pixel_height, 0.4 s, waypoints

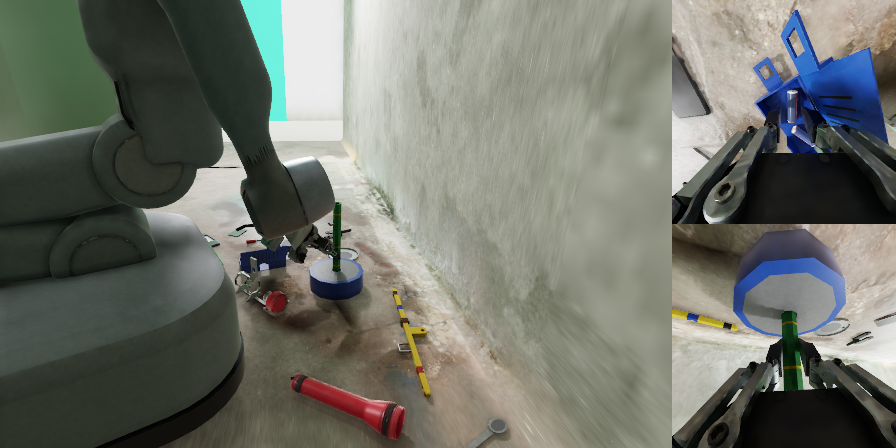R -2 457 927, 53 71 46, -65 -1 76, 22. L -208 527 1065, 1 100 1, -15 1 -99, 29. Camera 558, 0 36 93, 100 0 0

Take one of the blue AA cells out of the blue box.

R335256101500500500478 L273260017499499500496
